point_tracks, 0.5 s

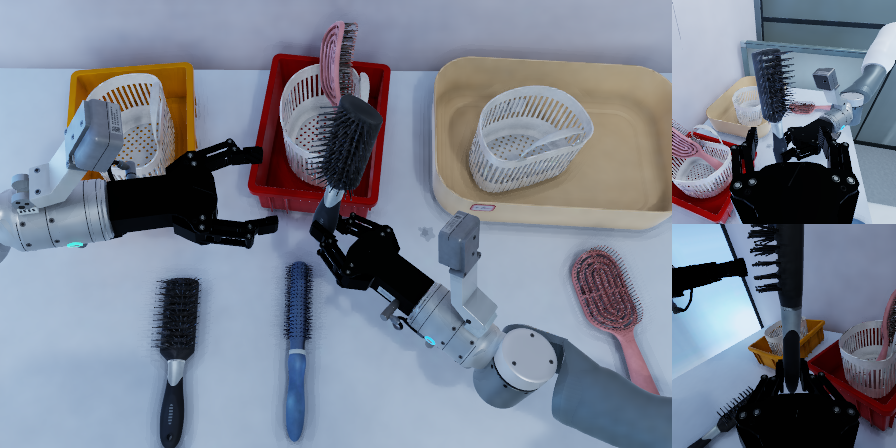R -12 1 738, -77 -59 23, 60 -57 55, 19. L -74 -33 622, 96 -14 24, 23 87 -43, 72. Camera 852, 2 -43 -90
0: (409.3, 289.4, 0.711)
1: (315.3, 234.9, 0.728)
2: (336.0, 215.5, 0.749)
10: (130.3, 205.4, 0.593)
11: (267.9, 231.3, 0.602)
12: (250.9, 150.2, 0.641)

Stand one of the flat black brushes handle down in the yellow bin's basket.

0: (424.0, 270.3, 0.730)
1: (324.4, 235.4, 0.740)
2: (331.3, 222.4, 0.751)
10: (107.8, 179.7, 0.600)
11: (235.4, 222.6, 0.586)
12: (238.7, 137.1, 0.626)
